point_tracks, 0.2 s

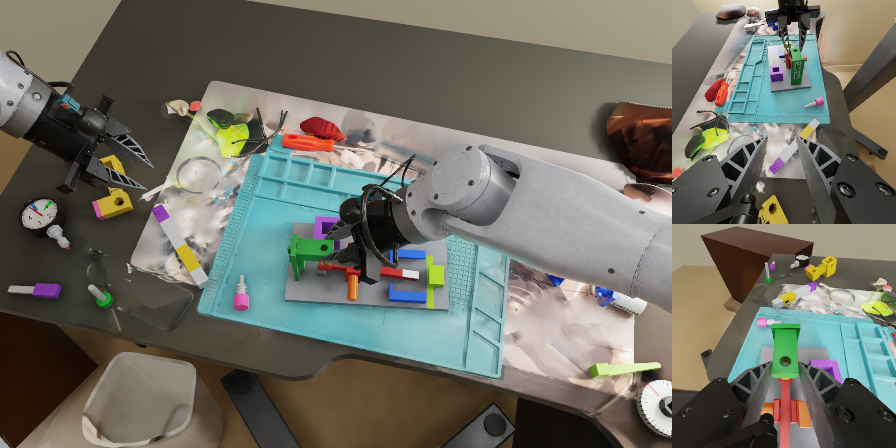R -13 38 772, -70 30 65, 7 -88 47, 26. L -275 -67 748, 62 42 66, -17 89 -42, 33. Camera 790, 0 -48 -88
0: (390.5, 225.6, 0.694)
1: (326.2, 264.2, 0.761)
2: (328.5, 235.7, 0.783)
10: (59.0, 130.9, 0.668)
11: (134.9, 193.1, 0.737)
12: (146.9, 161.1, 0.759)

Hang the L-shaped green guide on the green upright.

0: (390.2, 226.9, 0.697)
1: (326.9, 257.0, 0.770)
2: (327.9, 244.7, 0.780)
10: (59.1, 130.8, 0.668)
11: (135.0, 192.9, 0.737)
12: (147.0, 161.0, 0.759)
